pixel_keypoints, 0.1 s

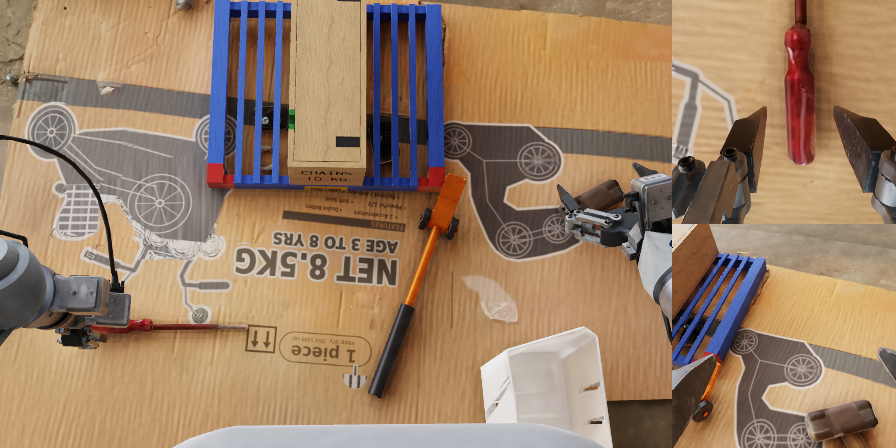R 328 -62 1031, -24 -61 75, 96 -27 8, 101. L -324 138 1154, 12 24 96, -1 97 -24, 43. Camera 1219, 0 -25 -97

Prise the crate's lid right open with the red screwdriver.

L238626501273675502276614501
